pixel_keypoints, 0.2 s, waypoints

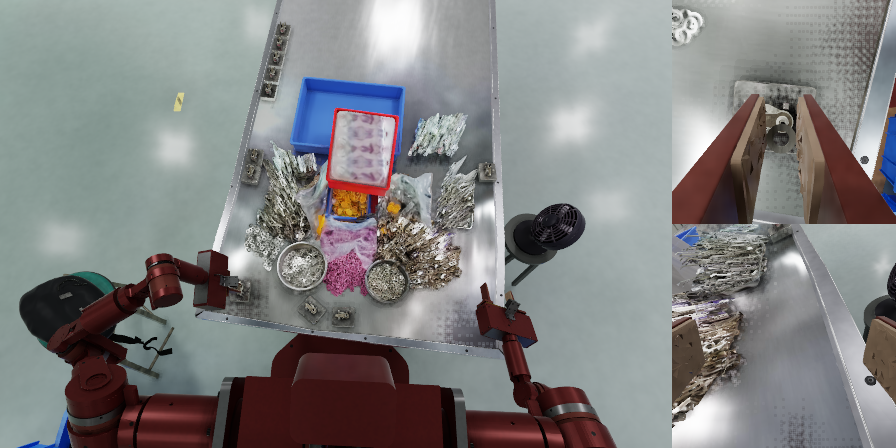R 448 191 1089, 6 -69 72, 93 31 22, 74. L -284 180 1098, 35 33 88, 4 93 -37, 12. Camera 1167, -1 -37 -93

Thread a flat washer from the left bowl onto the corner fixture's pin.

R671658498 L375584508402602509402592505
